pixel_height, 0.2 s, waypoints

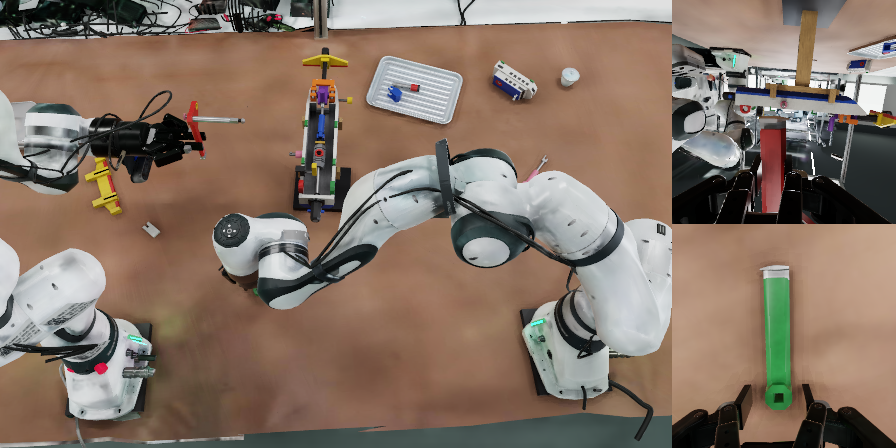R -188 1205 397, 0 100 2, 96 0 -28, 53. L -299 945 651, 100 0 -4, 4 10 99, 24. Camera 1221, 0 90 43, 100 0 0

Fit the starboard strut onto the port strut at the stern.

R258289017500500500501 L199141277500500500476
